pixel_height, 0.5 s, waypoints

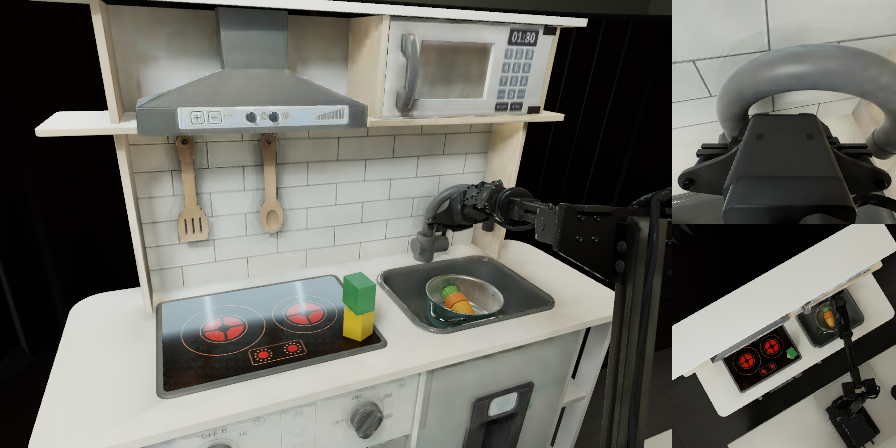R 207 289 699, -13 56 82, 99 0 16, 21. Camera 356, 1 39 92, 100 -3 0

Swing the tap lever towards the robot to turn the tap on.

R446226063499500500494
